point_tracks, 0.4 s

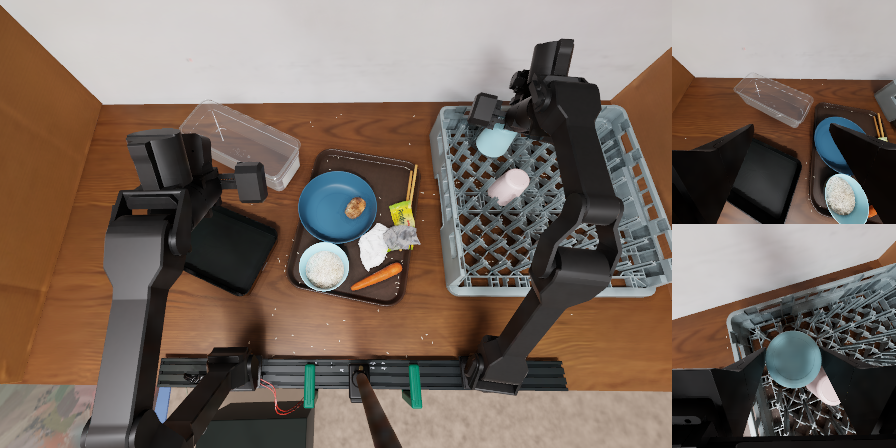R 384 -226 715, 18 -17 97, 95 28 -12, 57. L -205 -96 563, 1 -48 88, 100 -3 -3, 86. Camera 798, -2 -35 -94
0: (527.6, 115.3, 0.599)
1: (488.5, 119.8, 0.720)
2: (523.2, 128.2, 0.711)
10: (193.7, 197.3, 0.458)
11: (250.6, 169.3, 0.562)
12: (191.7, 171.0, 0.565)

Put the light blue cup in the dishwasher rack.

0: (609.4, 142.1, 0.575)
1: (566.6, 142.5, 0.696)
2: (597.0, 157.0, 0.682)
10: (193.8, 197.5, 0.458)
11: (250.7, 169.3, 0.562)
12: (191.8, 171.1, 0.565)
